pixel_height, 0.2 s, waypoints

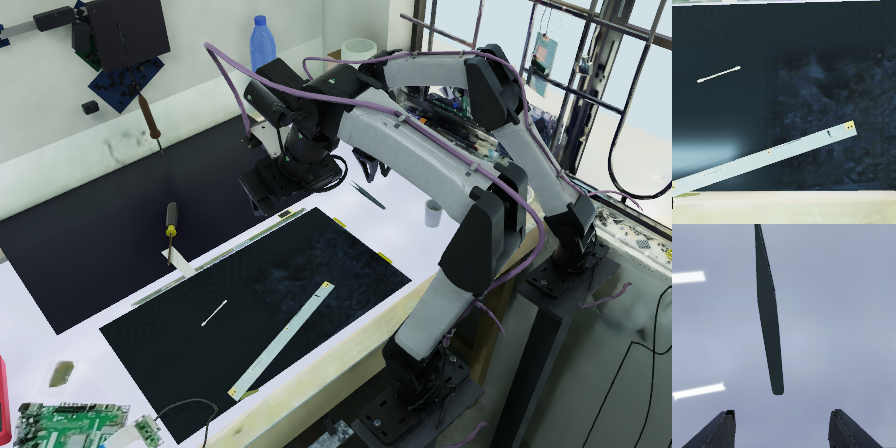R 90 801 1045, 1 99 -13, 81 7 58, 37. L -82 575 698, -30 89 34, 76 1 65, 90. Camera 870, 0 67 74, 100 0 0

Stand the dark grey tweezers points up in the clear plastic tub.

R369175056511495503501
